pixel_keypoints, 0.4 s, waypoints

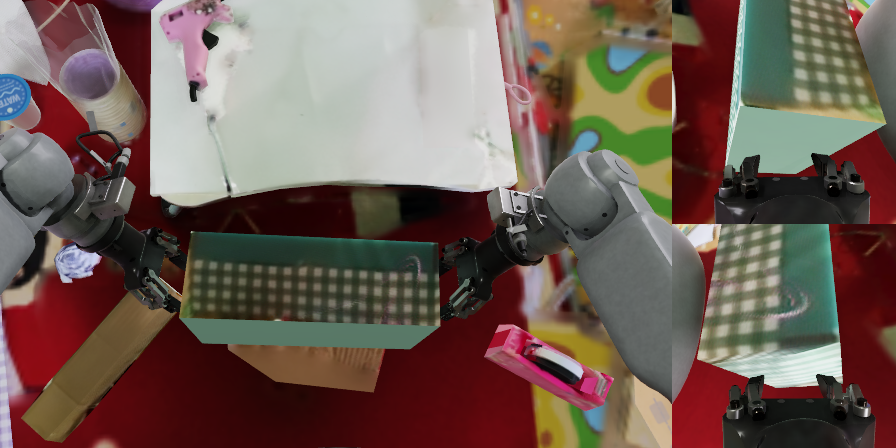R 134 111 943, -54 49 69, -1 -82 58, 61. L -208 99 934, 47 52 71, -4 82 -58, 60. Camera 1055, 3 -25 -97

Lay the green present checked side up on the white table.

R645561488590652489585582487 L304542488357641489366568489
